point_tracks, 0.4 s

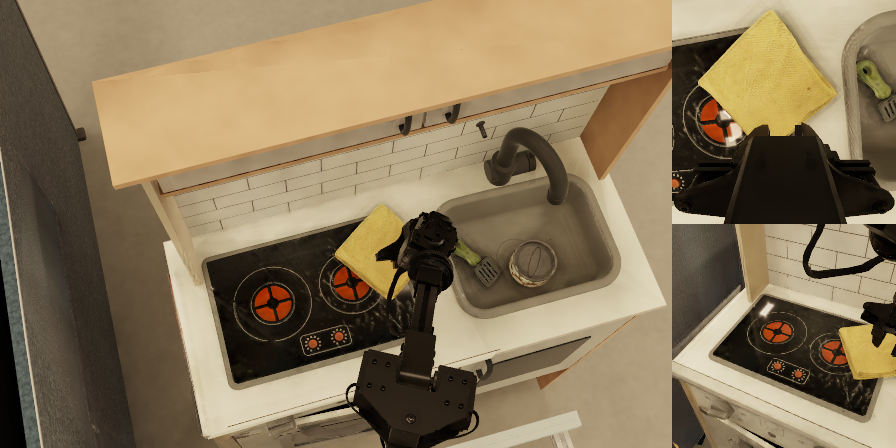R 96 44 1112, -13 17 98, 99 -9 14, 21. Camera 1123, 0 -36 -93
0: (429.3, 244.0, 0.995)
1: (393.1, 258.5, 1.109)
2: (423.2, 255.6, 1.115)

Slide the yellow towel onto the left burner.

0: (373.6, 238.8, 0.997)
1: (353.6, 274.9, 1.106)
2: (379.9, 256.4, 1.115)
